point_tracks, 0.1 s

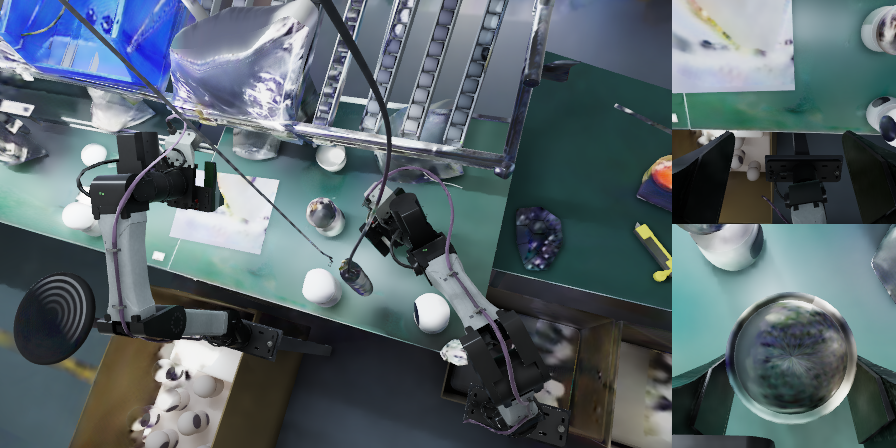R 120 -1 1080, -44 -31 85, 68 -73 9, 81. L -293 -61 981, 32 -17 93, 94 18 -29, 87. Camera 1259, -23 -30 -92
0: (414.8, 240.5, 0.979)
1: (371.7, 239.0, 1.076)
2: (399.8, 208.6, 1.084)
10: (165.5, 203.2, 0.869)
11: (223.5, 200.1, 0.966)
12: (181.8, 192.3, 0.997)

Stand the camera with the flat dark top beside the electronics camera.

0: (399.3, 234.9, 0.976)
1: (361.2, 231.0, 1.072)
2: (375.8, 211.2, 1.079)
10: (165.5, 203.3, 0.869)
11: (223.5, 200.2, 0.966)
12: (181.8, 192.4, 0.997)
